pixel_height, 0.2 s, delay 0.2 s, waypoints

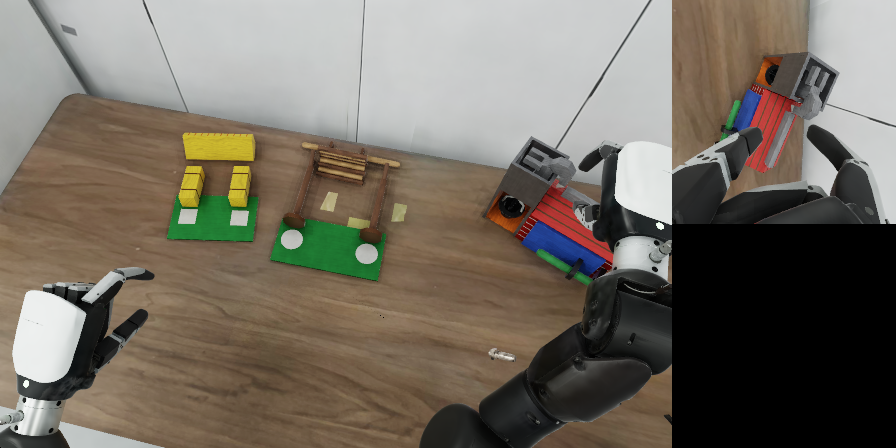R 316 528 341, 4 89 46, 19 -46 87, 38, tips -10 126 179, -7 185 173, -12 129 110, -34 125 105, -51 127 109. L -248 599 217, 61 60 52, 25 -76 60, 47, tips 55 122 171, 51 190 164, 41 132 105, 62 129 97, 78 128 96. Camera 764, 0 88 48, 100 0 0

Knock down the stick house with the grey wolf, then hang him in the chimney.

R573239215511497496509t500499500i500501500 L144297165499501500502t500502500i500499500m500500500r500500500l500500500
